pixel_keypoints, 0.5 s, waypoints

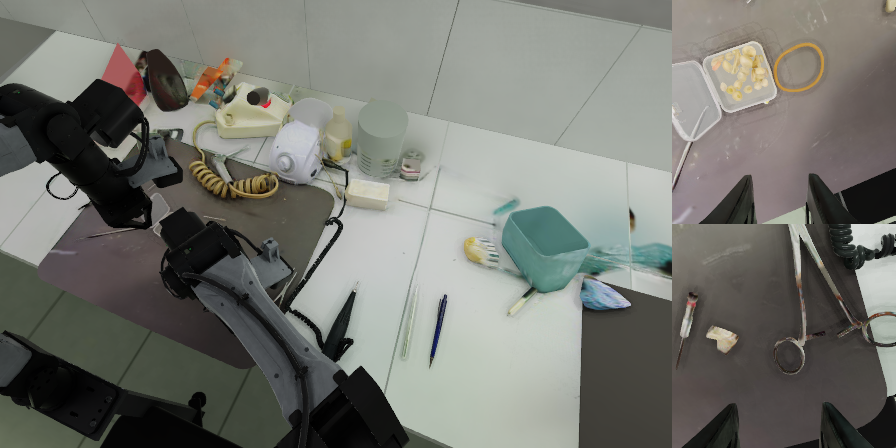R -161 146 671, -5 44 89, 69 66 -29, 41. L -328 -12 666, 6 45 89, 65 66 -37, 27. Camera 720, 0 -48 -88

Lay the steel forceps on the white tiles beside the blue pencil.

R390601518392611516416652514 L264430499312501501300476498
